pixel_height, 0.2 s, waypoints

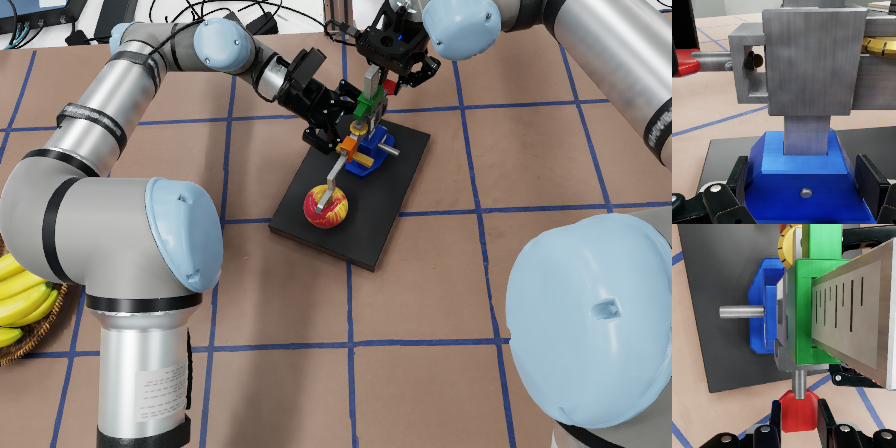R 61 649 560, -13 99 5, -85 -14 51, 28. L 19 729 503, 82 31 -48, -51 -1 -86, 75. Camera 808, -5 91 41, 100 5 0

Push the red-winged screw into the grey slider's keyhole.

R390085159500500500472 L367138079500500500460
